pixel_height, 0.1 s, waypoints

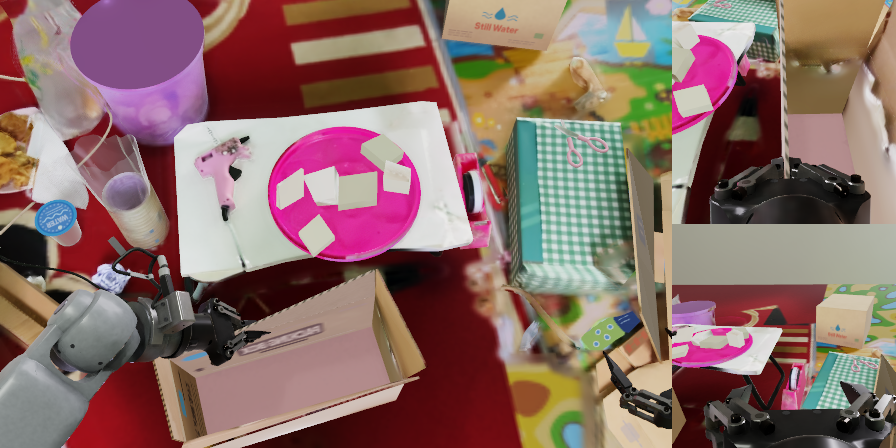R 408 875 264, -32 31 89, 94 1 34, 96. L -108 980 314, 60 76 25, 32 6 -95, 4. Camera 1246, 0 89 45, 100 0 0

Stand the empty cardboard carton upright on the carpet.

R637343371501500500501 L272343190499500500496
